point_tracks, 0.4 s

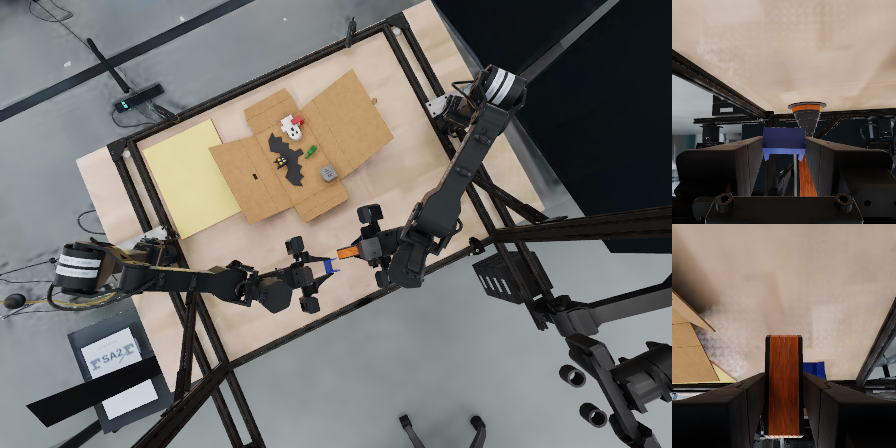R 54 62 718, -64 21 74, 26 96 -5, 25. L -22 111 752, 85 -19 50, -26 -96 7, 34. Camera 871, -1 -9 -100
0: (396.0, 241.0, 0.629)
1: (355.2, 240.5, 0.719)
2: (360.1, 258.0, 0.717)
10: (284.1, 280.1, 0.692)
11: (324.8, 256.7, 0.754)
12: (330.1, 277.0, 0.750)

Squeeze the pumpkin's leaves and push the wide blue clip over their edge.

0: (384.5, 228.4, 0.573)
1: (351.4, 239.3, 0.674)
2: (355.2, 247.1, 0.672)
10: (277.5, 279.4, 0.674)
11: (320.9, 254.2, 0.717)
12: (324.4, 261.6, 0.715)
